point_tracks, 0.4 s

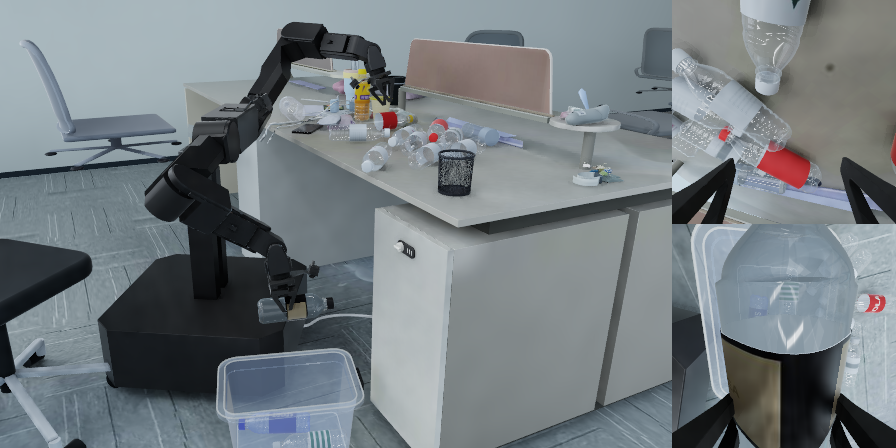R -133 227 1587, 16 96 22, 18 19 -96, 55. L 176 -434 2075, 32 94 11, -18 -6 98, 82. Camera 1184, 0 -94 -34
0: (278.3, 266.2, 1.560)
1: (285.0, 303.9, 1.623)
2: (287.9, 313.2, 1.550)
10: (375.6, 67.2, 2.061)
11: (382.6, 102.5, 2.125)
12: (390.1, 98.3, 2.025)

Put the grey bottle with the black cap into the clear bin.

0: (272.6, 284.5, 1.572)
1: (278.1, 323.3, 1.625)
2: (280.4, 331.0, 1.563)
10: (377.4, 66.6, 2.089)
11: (381.6, 101.0, 2.162)
12: (391.7, 98.7, 2.064)
